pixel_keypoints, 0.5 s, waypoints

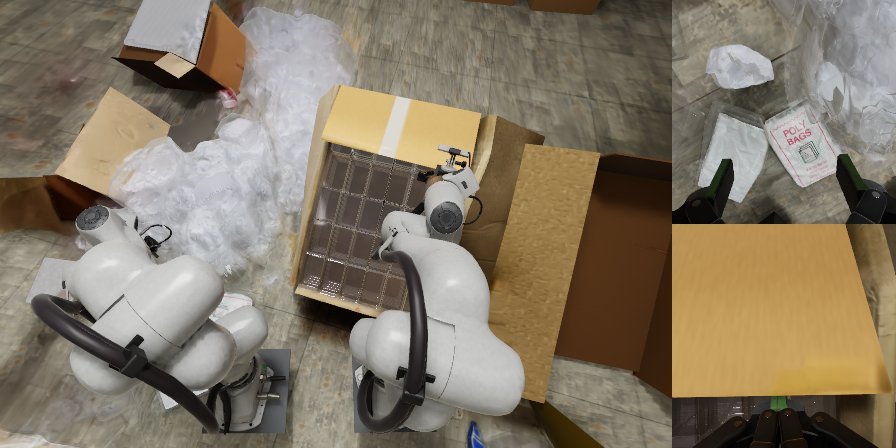R 309 -154 1058, 21 -42 89, 96 24 -11, 0. L -601 132 1094, -16 43 89, 61 -67 43, 91. Camera 1380, 2 -54 -84

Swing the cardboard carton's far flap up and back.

R614407415606391426614393426 L285556512312557511285598507
